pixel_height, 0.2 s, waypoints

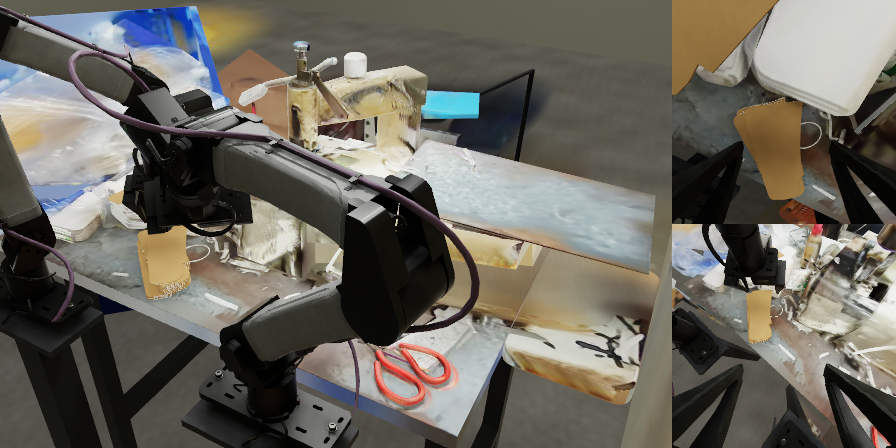R -185 475 749, -13 72 68, 98 0 19, 81. L -290 605 955, -1 99 14, 99 -1 13, 85. Camera 677, 0 55 84, 100 0 0

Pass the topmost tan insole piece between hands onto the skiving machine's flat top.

R203212204502502501499 L166218068497499504499
